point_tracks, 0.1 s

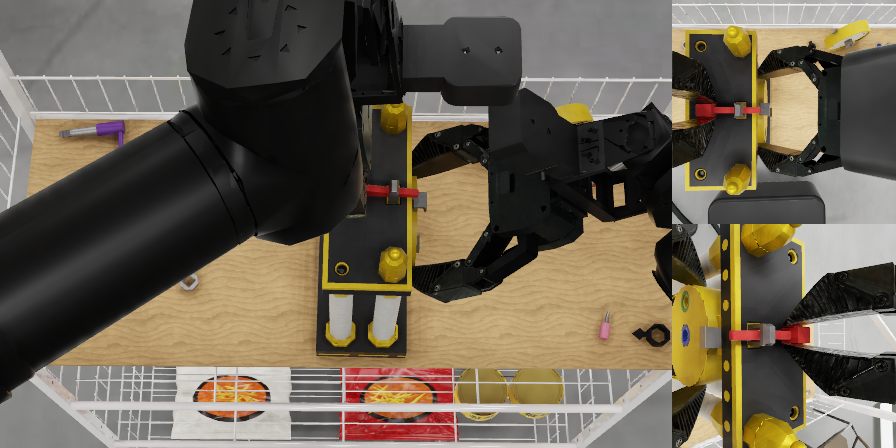R 48 2 927, -78 20 60, 4 -93 36, 82. L 16 -31 844, 14 35 93, -3 94 -35, 11. Camera 1025, 0 -35 -94
0: (512.7, 197.3, 0.856)
1: (390.5, 282.4, 0.909)
2: (392.6, 173.1, 0.946)
10: (334.2, 118.3, 0.733)
11: (355.2, 203.8, 0.839)
12: (356.0, 167.2, 0.850)

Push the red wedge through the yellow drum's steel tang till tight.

0: (512.4, 197.0, 0.856)
1: (390.7, 259.3, 0.917)
2: (392.0, 194.4, 0.938)
10: (340.2, 119.6, 0.734)
11: (361.3, 201.1, 0.840)
12: (361.8, 172.3, 0.849)
